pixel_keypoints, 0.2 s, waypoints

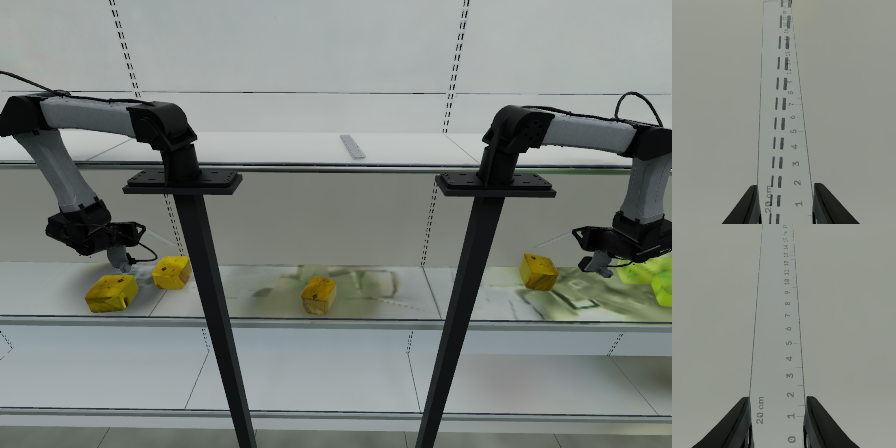R 738 27 986, -4 -22 97, -100 -6 -6, 27. L -596 17 984, 9 -18 98, -99 4 10, 27. Camera 255, 0 -87 -50

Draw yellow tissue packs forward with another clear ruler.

R778530500748514500737513501 L273521500298509499309508501
